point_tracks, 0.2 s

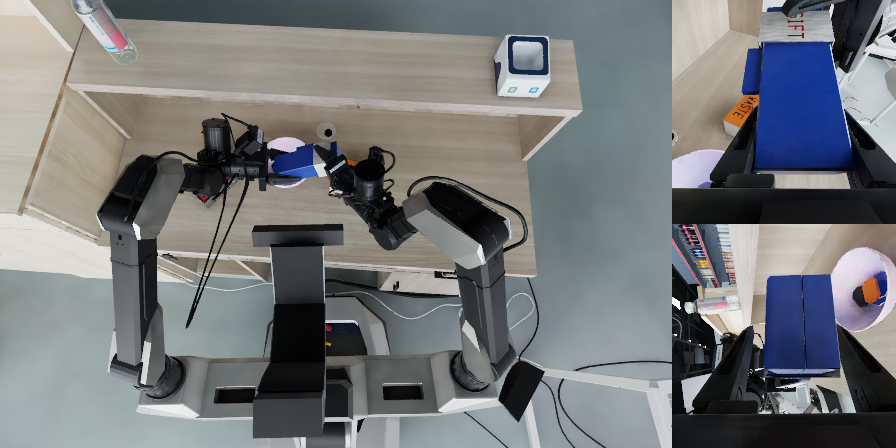R -29 -145 843, -56 -64 52, 23 48 84, 67. L -96 -130 866, 99 2 14, 5 86 -51, 55. Camera 1002, -1 -30 -95
0: (354.4, 191.4, 0.780)
1: (317.7, 146.7, 0.806)
2: (327.9, 171.3, 0.880)
10: (241.0, 165.4, 0.850)
11: (294.3, 180.7, 0.847)
12: (294.4, 155.1, 0.885)

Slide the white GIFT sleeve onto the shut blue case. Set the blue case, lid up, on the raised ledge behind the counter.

0: (356.7, 190.1, 0.781)
1: (321.1, 144.8, 0.808)
2: (331.2, 169.7, 0.882)
10: (239.3, 164.8, 0.851)
11: (292.7, 172.2, 0.860)
12: (292.6, 160.6, 0.877)
